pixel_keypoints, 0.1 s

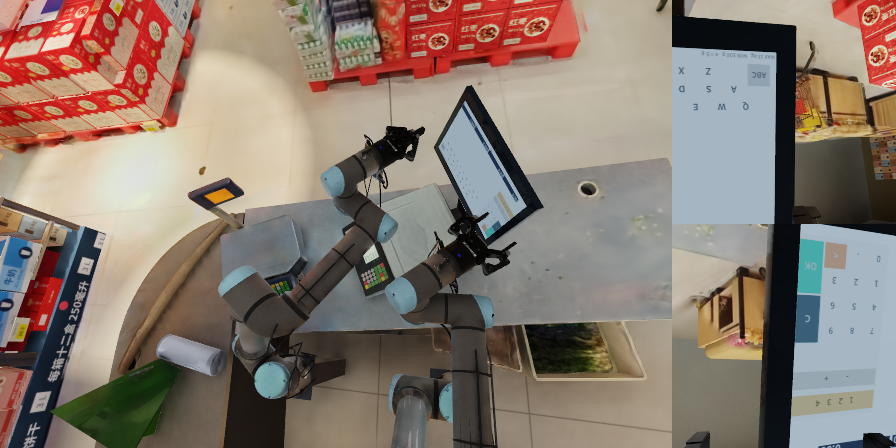R 400 11 813, 84 -51 18, -54 -77 34, 88. L 243 -266 963, 83 -51 20, -55 -76 34, 0. Camera 1398, -24 -34 -91

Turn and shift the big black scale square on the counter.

R627536495681524490651472488 L563378497595343492601354489
